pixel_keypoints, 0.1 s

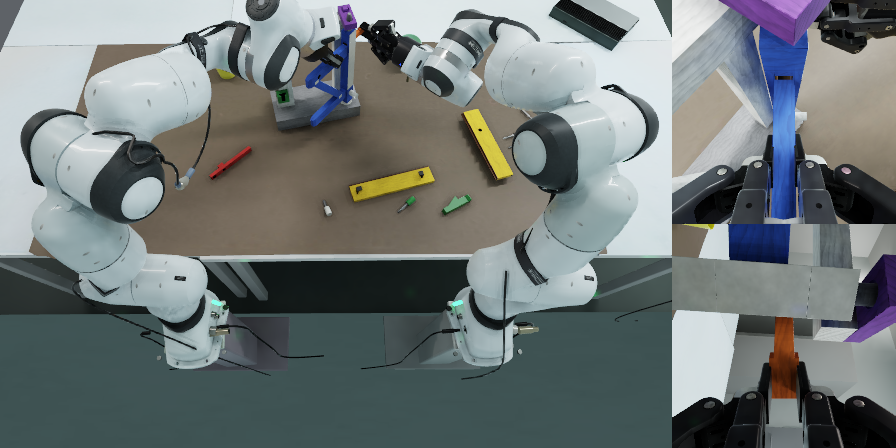R 78 -523 1053, -77 -59 25, -4 -35 -94, 20. L -11 -429 1030, 36 -8 93, 77 58 -25, 17. Camera 1034, 0 -40 -92

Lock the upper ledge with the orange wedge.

R565242499529216491529207508 L477235503499261504493256501
